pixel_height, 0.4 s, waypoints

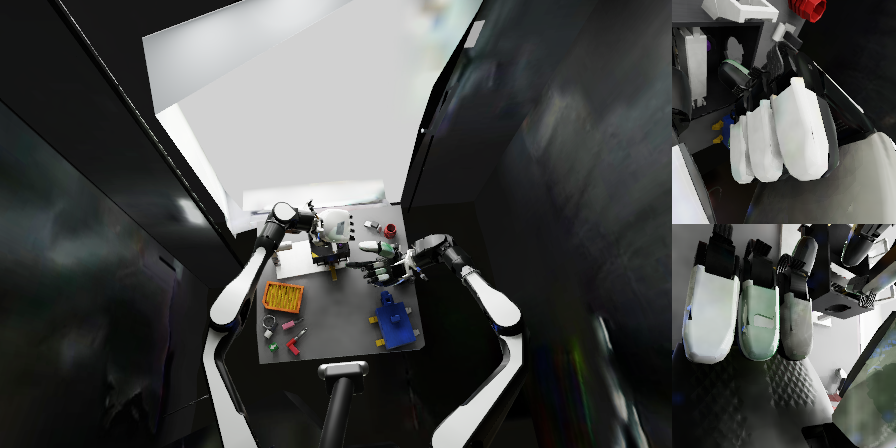R 36 1036 387, -80 -17 57, 40 -86 31, 69, tips 45 116 73, 50 24 82, 23 78 2, 36 76 -13, 48 75 -28. L -28 1093 462, 9 94 -34, 99 -3 17, 21, tips 30 -100 64, 34 -56 69, 9 -85 -1, 27 -83 -16, 40 -82 -29. Camera 1189, -2 90 43, 100 2 0

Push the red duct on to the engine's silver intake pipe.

R356258152500500500505t500499500i500501500 L332233131500500500507t500500500i500500500
